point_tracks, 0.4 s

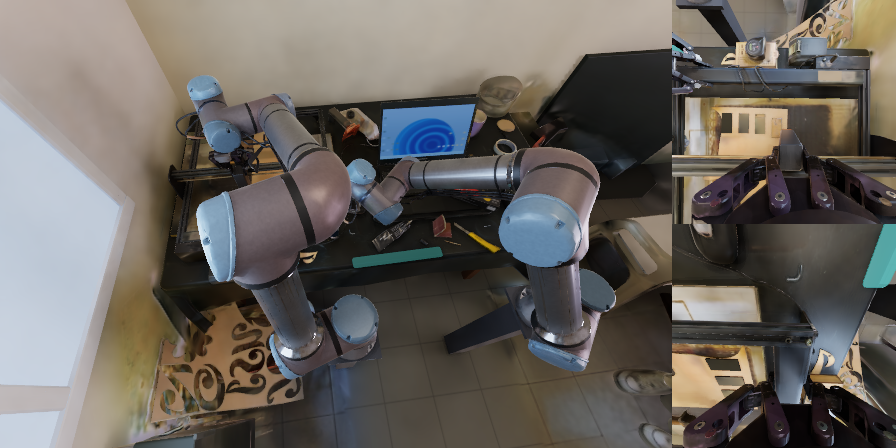R -83 6 1010, -50 48 72, 12 86 -49, 47. L -322 -174 978, -1 50 87, -99 10 -7, 37. Camera 952, 1 -50 -87
0: (328.9, 207.5, 0.924)
1: (311.1, 217.4, 1.027)
2: (312.6, 234.3, 0.994)
10: (227.8, 145.0, 0.874)
11: (230.1, 172.2, 0.976)
12: (247.7, 170.7, 0.980)

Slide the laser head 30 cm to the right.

0: (328.8, 207.5, 0.924)
1: (311.5, 222.4, 1.017)
2: (312.1, 229.0, 1.004)
10: (240.1, 144.2, 0.877)
11: (246.9, 171.0, 0.981)
12: (253.0, 170.4, 0.982)
